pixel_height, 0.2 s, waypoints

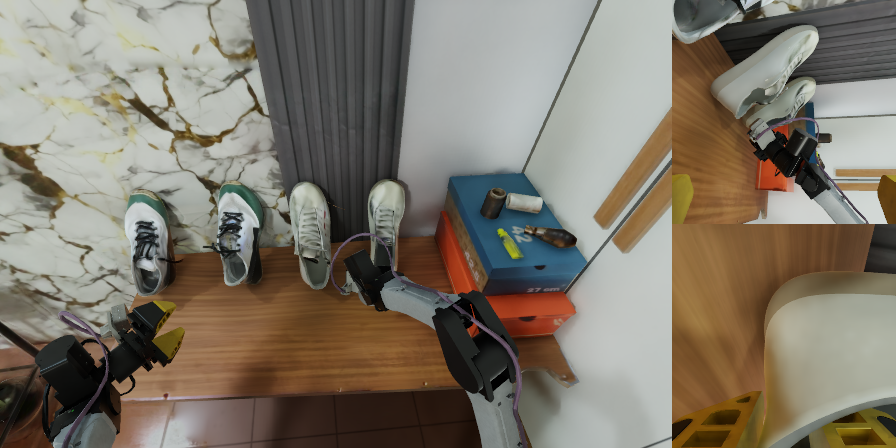R 127 811 560, 31 67 68, 1 -71 70, 21. L -340 635 342, 58 11 81, 15 -99 3, 94. Camera 872, -1 72 69, 100 2 0

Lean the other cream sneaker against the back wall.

R384280058499498500479 L174321237500500500501
